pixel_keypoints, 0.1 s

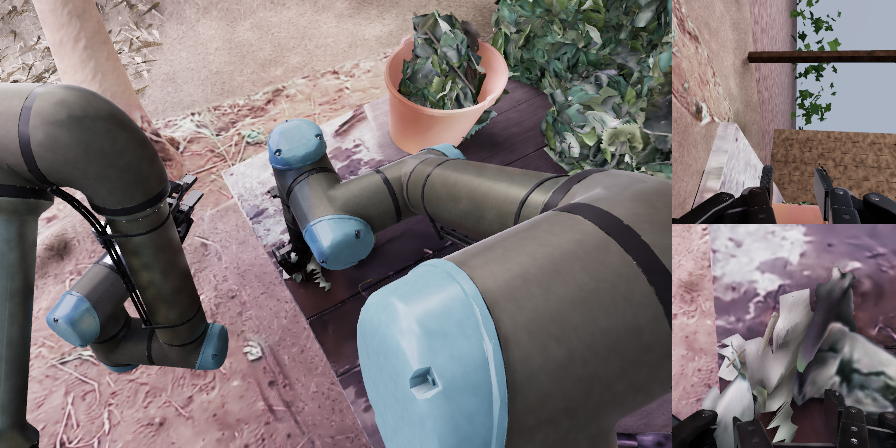R -28 75 943, 8 57 82, 89 -41 20, 54. L -259 -64 971, 40 -69 60, -4 -66 -75, 36. Camera 833, -8 -56 -82

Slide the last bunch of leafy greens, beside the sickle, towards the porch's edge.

R457481526447553523487527524 L315559555348471543357496540
